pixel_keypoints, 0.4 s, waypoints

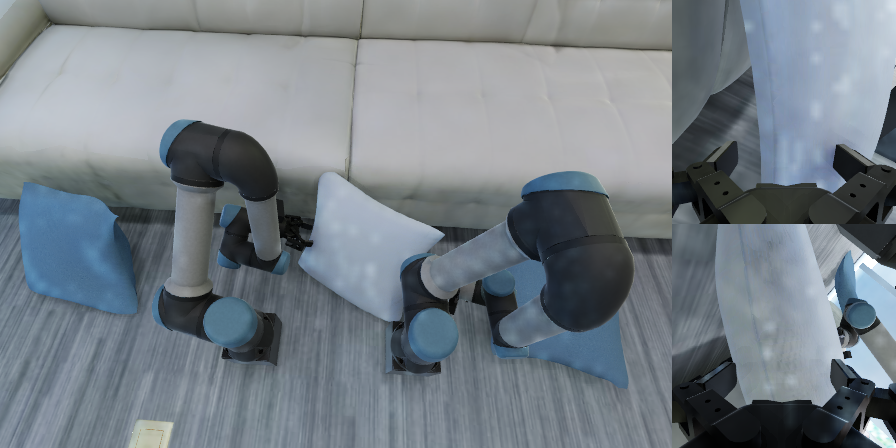R 245 160 1103, -89 -21 40, -43 12 -89, 85. L -81 40 1162, 89 23 39, 17 62 -77, 85. Camera 1214, 0 -46 -89

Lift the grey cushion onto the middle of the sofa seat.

R622548457584536452580547454 L440495427480516438473491434
